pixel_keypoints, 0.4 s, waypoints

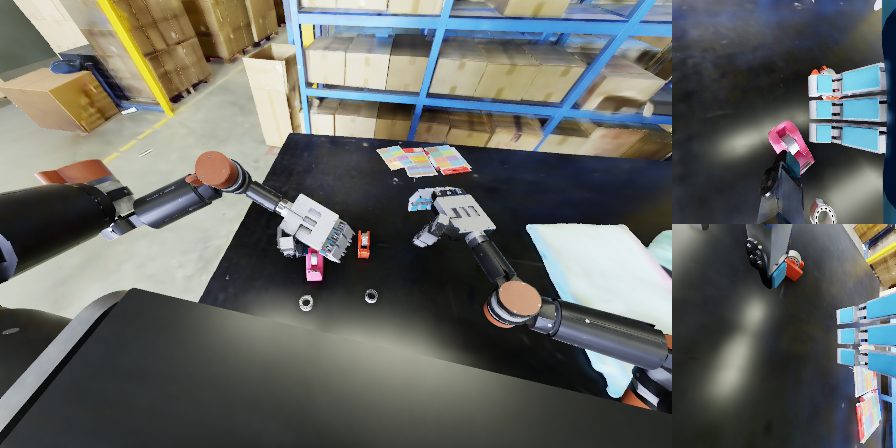R 256 16 661, -15 54 82, -39 73 -56, 99, tips -100 -46 146, -135 -163 144, -108 -181 141, -80 -198 138. L -62 79 654, -9 27 96, 100 -1 9, 28, tips -101 67 135, -93 106 130, -68 122 129, -39 132 121. Base. Head 12 52. Camera 650, -1 -62 -78

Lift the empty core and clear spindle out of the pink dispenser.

R608471499589485503581532495t500500500i500500500m500500500r500500500 L479528500488539501469540499t500500500i500500500m500500500r500500500 E499499
